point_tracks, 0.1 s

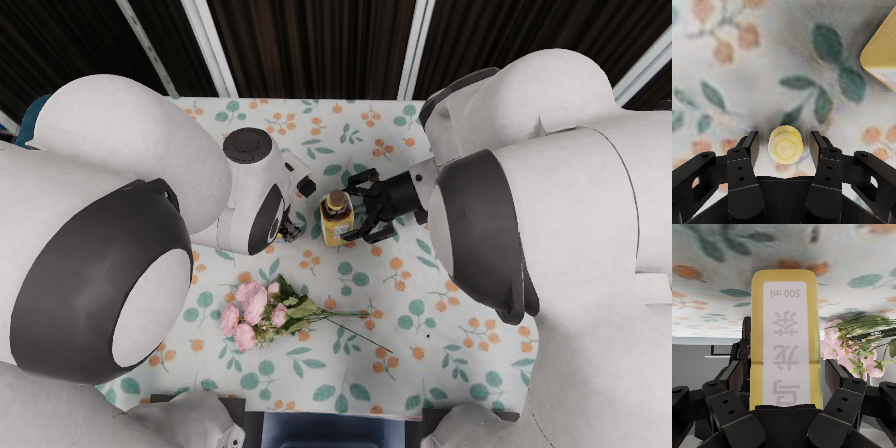R 10 -13 829, -90 33 28, 23 91 -34, 73. L -122 7 897, 0 36 93, 72 64 -25, 46. Camera 859, -1 -36 -93
0: (399.0, 195.6, 0.796)
1: (335.8, 196.1, 0.845)
2: (346.9, 239.0, 0.813)
10: (270.0, 204.4, 0.785)
11: (289.3, 237.4, 0.889)
12: (267.8, 217.3, 0.906)

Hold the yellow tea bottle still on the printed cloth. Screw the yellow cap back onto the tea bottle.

0: (397.6, 196.3, 0.794)
1: (333.0, 194.4, 0.842)
2: (346.1, 242.8, 0.805)
10: (268.9, 202.7, 0.778)
11: (290.0, 237.6, 0.880)
12: (265.5, 214.8, 0.899)
